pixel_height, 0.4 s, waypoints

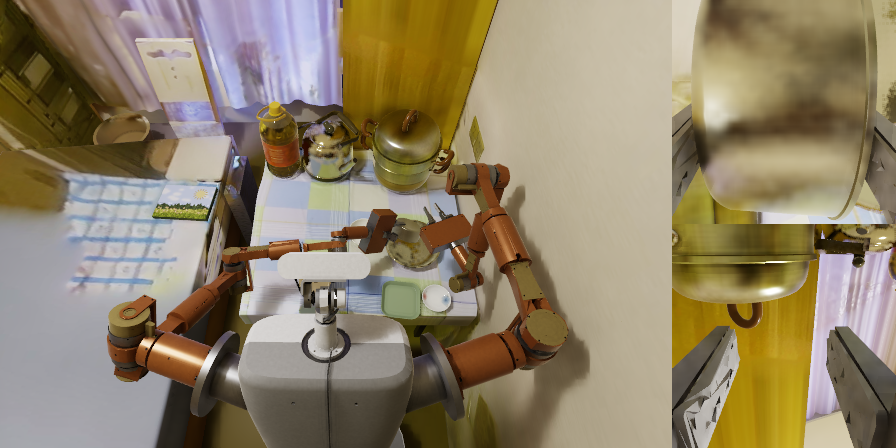R 302 1032 719, -35 0 94, -94 1 -35, 30. L 202 1134 697, 79 51 35, -31 82 -49, 46. Camera 1265, -2 84 54, 100 2 0

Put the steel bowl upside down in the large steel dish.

R431209233500500500501 L409239089529508512495
